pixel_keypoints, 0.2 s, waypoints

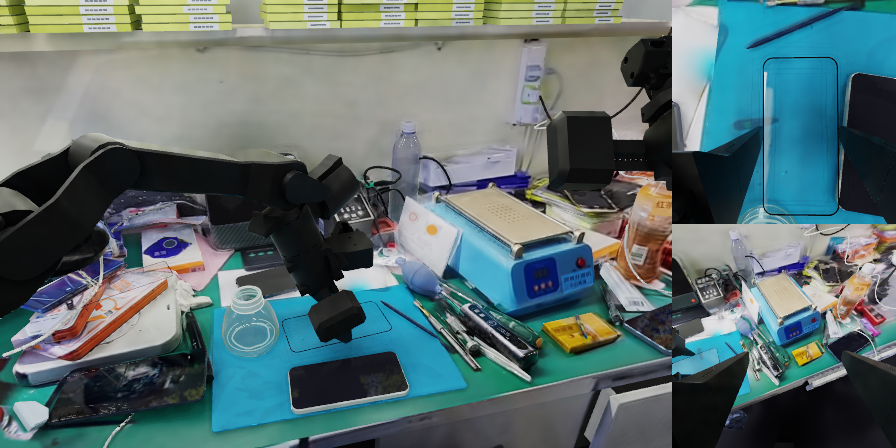R 276 -40 422, 9 22 97, 99 4 -10, 86. L 0 135 632, 32 78 54, 32 44 -84, 68. Camera 453, 0 -89 -46

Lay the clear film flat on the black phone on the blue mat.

R870356500728434501847438500 L471540493511661500493610489
